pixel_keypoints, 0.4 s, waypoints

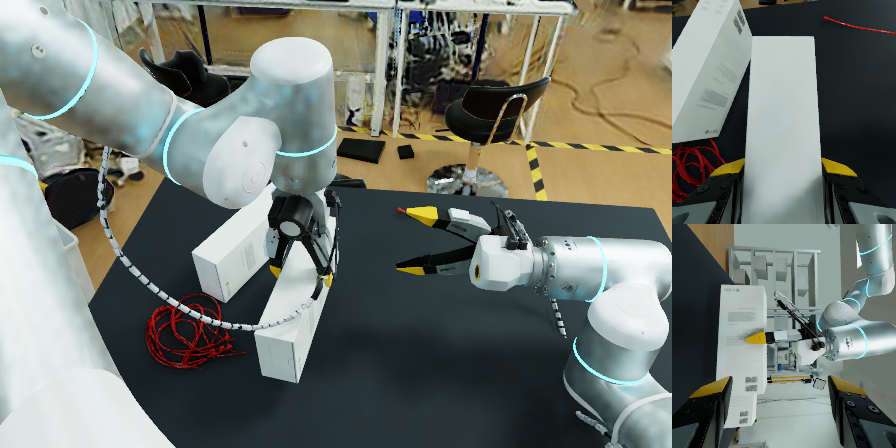R 111 27 839, -100 -5 0, 4 -75 -66, 109. L -55 92 872, 2 67 74, 97 16 -17, 76. Camera 792, 0 -74 -67

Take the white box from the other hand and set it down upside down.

R640530500563568502573478498 L462514506484587509450577502
